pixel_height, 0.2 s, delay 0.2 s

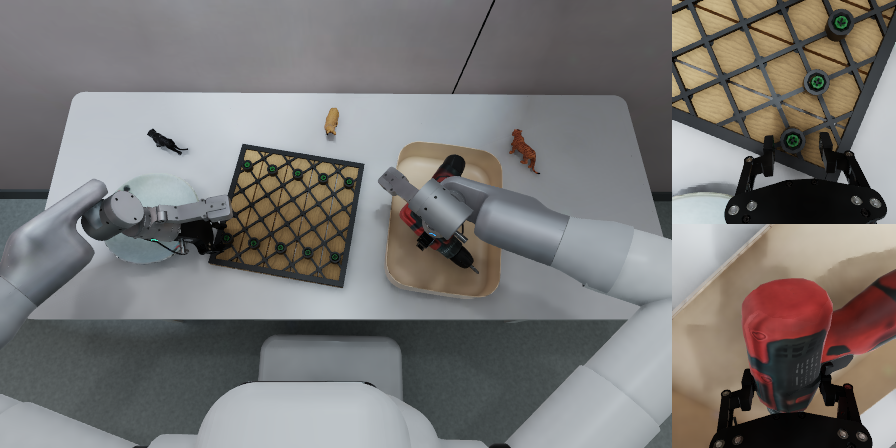R 222 811 256, 21 96 17, 66 -27 70, 58. L -247 848 255, 47 87 14, 26 1 -96, 41. Camera 909, 1 95 32, 100 -1 0

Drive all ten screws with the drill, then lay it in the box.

R434235062499499493459 L222236060500500500501
